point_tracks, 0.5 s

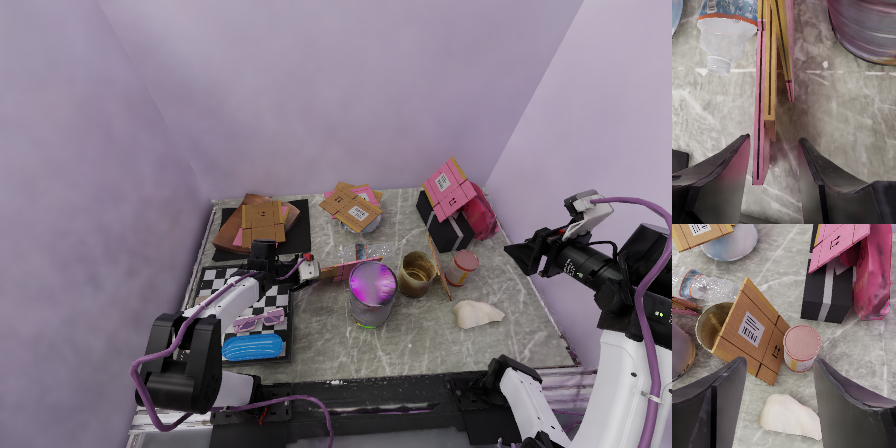R 385 42 565, -29 -47 83, 95 -27 18, 48. L -64 151 817, 84 3 54, 19 92 -34, 34. Camera 826, -3 -63 -78
0: (580.9, 281.7, 0.466)
1: (507.3, 248.9, 0.559)
2: (534.1, 239.6, 0.571)
10: (276.6, 277.5, 0.752)
11: (316.3, 283.4, 0.808)
12: (313.4, 265.6, 0.826)

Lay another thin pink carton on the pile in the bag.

0: (580.9, 281.7, 0.466)
1: (507.2, 248.9, 0.560)
2: (534.0, 239.6, 0.572)
10: (277.0, 275.9, 0.754)
11: (316.4, 281.0, 0.812)
12: (313.3, 263.6, 0.829)
